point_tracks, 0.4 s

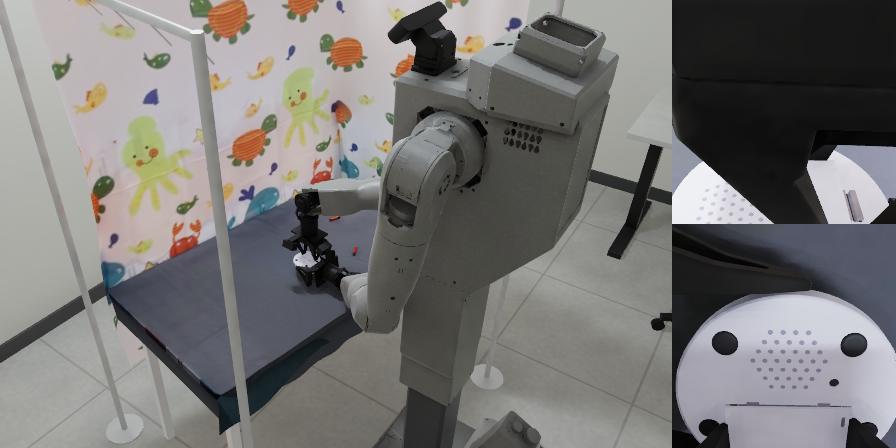R -85 100 2064, 0 83 56, -75 -36 55, 49. L -91 125 2061, -71 -31 63, 69 -43 58, 89. Base. Camera 1309, 0 -83 -56
0: (309.2, 224.0, 1.997)
1: (317.9, 258.5, 2.045)
2: (302.5, 250.3, 2.082)
10: (334.5, 275.2, 1.986)
11: (320.1, 254.4, 2.093)
12: (296.3, 269.9, 2.030)
base: (0.000, 0.000, 0.000)

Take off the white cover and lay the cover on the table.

0: (309.0, 223.6, 1.993)
1: (317.2, 258.0, 2.041)
2: (303.1, 250.7, 2.076)
10: (334.5, 275.7, 1.986)
11: (319.5, 255.8, 2.092)
12: (297.0, 270.2, 2.032)
